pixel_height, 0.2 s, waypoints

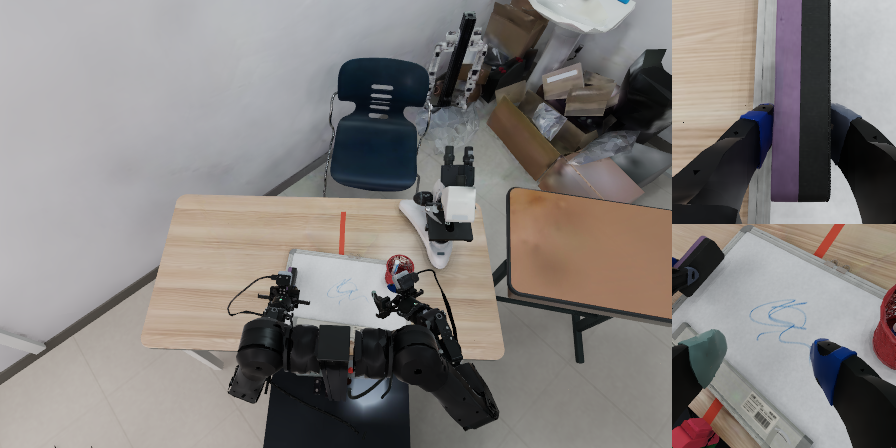R 131 1099 389, -55 55 62, 82 26 50, 52. L -159 1253 456, 10 69 72, 99 0 -14, 26. Camera 1316, 0 87 49, 100 0 0

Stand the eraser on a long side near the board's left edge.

R382291218500500500501 L290287063500501499474
